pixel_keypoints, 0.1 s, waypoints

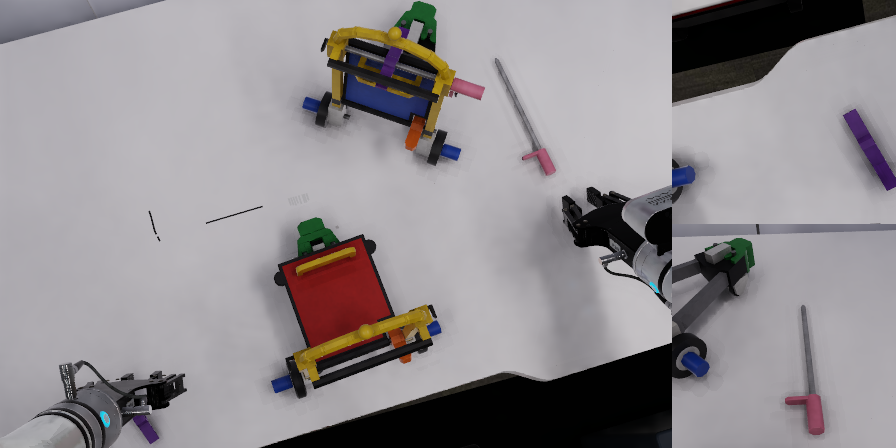R 290 -24 980, -29 -42 86, 93 -32 16, 27. L -203 166 869, 9 -5 99, -99 10 10, 26. Camera 978, 0 -26 -97

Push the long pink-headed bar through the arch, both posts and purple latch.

R805529510728473510766450508 L252749526262742519307714527
